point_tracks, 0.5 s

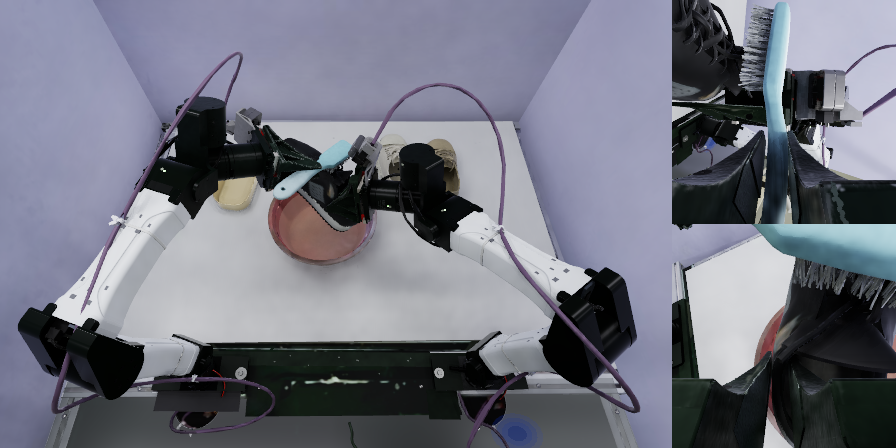R -7 -41 722, -93 -12 34, 33 -67 66, 11. L -43 -100 635, 85 -18 49, 28 -64 -72, 16. Camera 849, 0 -50 -86
0: (390.8, 210.4, 0.682)
1: (330.0, 209.0, 0.712)
2: (335.1, 199.3, 0.733)
10: (246.3, 175.7, 0.576)
11: (314.1, 160.2, 0.622)
12: (309.5, 175.4, 0.648)

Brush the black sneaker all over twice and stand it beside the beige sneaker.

0: (390.7, 208.1, 0.684)
1: (330.6, 205.1, 0.714)
2: (333.7, 198.8, 0.728)
10: (245.5, 171.5, 0.566)
11: (314.6, 159.4, 0.613)
12: (312.2, 167.9, 0.628)
